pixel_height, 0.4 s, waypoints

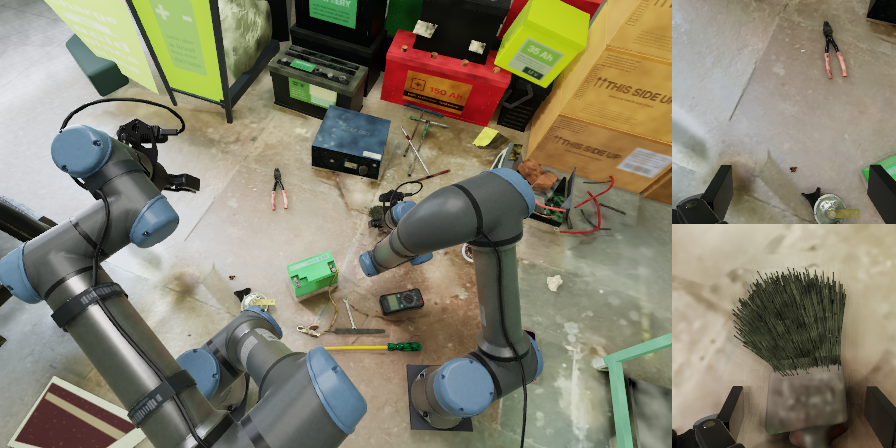R 215 1151 706, -7 90 42, 99 1 14, 80. L -350 662 493, 1 89 45, 100 -2 1, 88. Camera 1166, 2 85 52, 100 -3 0

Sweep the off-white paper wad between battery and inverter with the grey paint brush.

R384224014500500500458
